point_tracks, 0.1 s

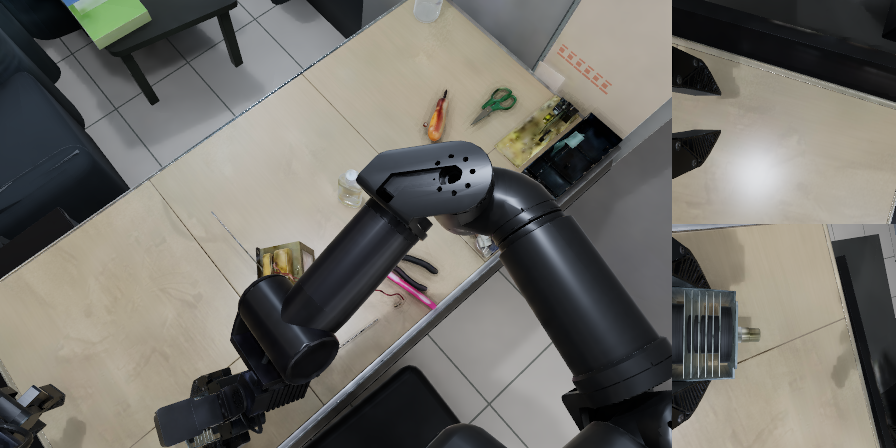R -216 322 791, -53 46 71, -35 -89 31, 72. L -435 279 720, -15 22 96, 58 -77 26, 32. Camera 904, 0 -33 -95
0: (231.9, 406.4, 0.706)
1: (211.6, 449.1, 0.777)
2: (196.8, 392.4, 0.806)
10: (2.8, 426.1, 0.604)
11: (57.4, 396.0, 0.727)
12: (31.6, 426.7, 0.713)

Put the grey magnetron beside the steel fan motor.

0: (230.7, 406.7, 0.694)
1: (206.7, 436.8, 0.772)
2: (198.4, 404.9, 0.788)
10: (2.8, 426.2, 0.604)
11: (57.3, 396.2, 0.726)
12: (31.6, 426.7, 0.713)
